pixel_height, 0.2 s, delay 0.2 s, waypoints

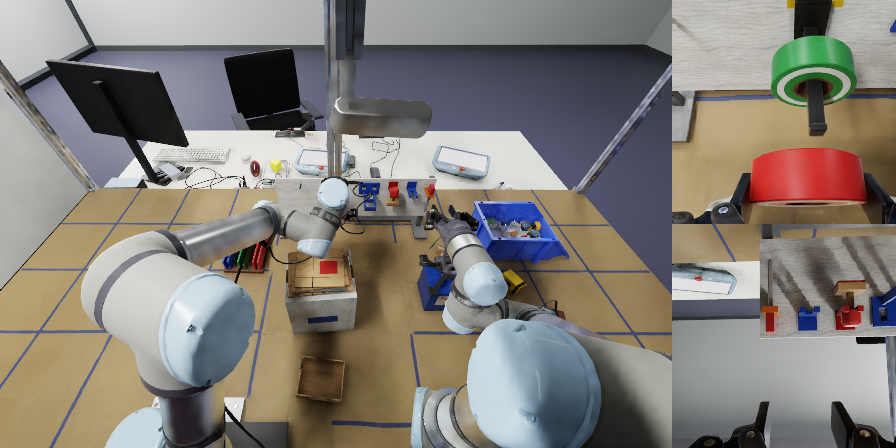R 302 578 595, 3 25 97, -100 0 3, 46. L -4 715 693, 1 84 55, 100 -1 0, 73. Camera 926, 0 73 68, 100 0 0

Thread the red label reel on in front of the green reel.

R442210348500500500501 L338217213504500500460
